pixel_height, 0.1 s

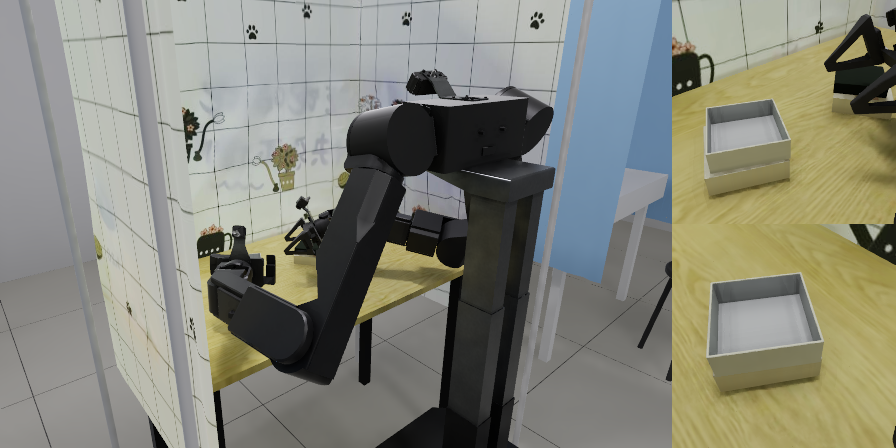R -132 505 1219, -90 43 -9, -9 3 100, 99. L -207 472 1025, 3 17 98, 100 0 -4, 99. Camera 598, 0 34 94, 100 0 0

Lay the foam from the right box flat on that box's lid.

R307242087503510498501 L249262126500500500500
